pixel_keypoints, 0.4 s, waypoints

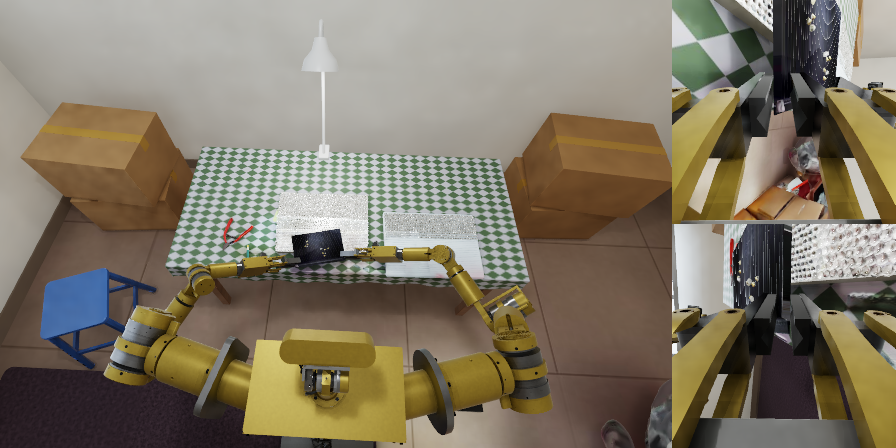R 38 123 1400, -86 5 50, 48 37 80, 12. L -161 151 1385, 80 -3 60, 50 -51 -70, 14. Camera 1330, 1 -50 -86

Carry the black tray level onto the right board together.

R577570478547563487549566480 L471569496498566495496569489
